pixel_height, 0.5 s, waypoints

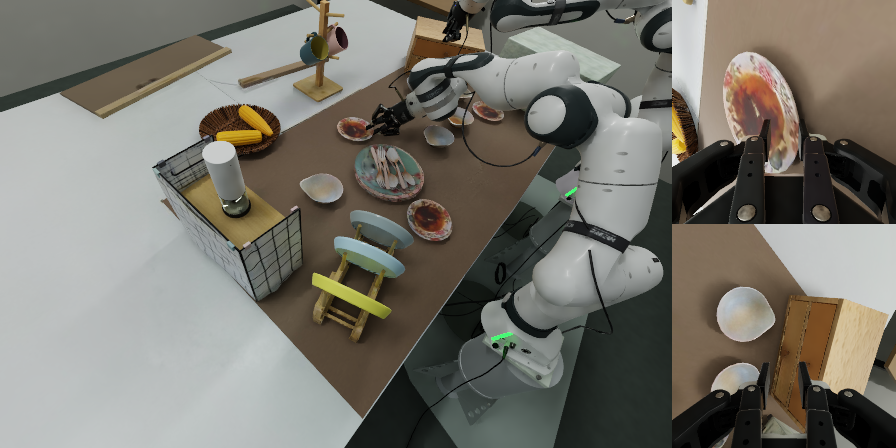R 474 465 1246, -1 83 56, -2 -56 83, 30. L 214 701 949, -70 71 10, 70 70 -11, 28. Camera 723, 9 81 58, 99 -11 0

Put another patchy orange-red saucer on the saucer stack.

R446035259500500500499 L370131020500500499473
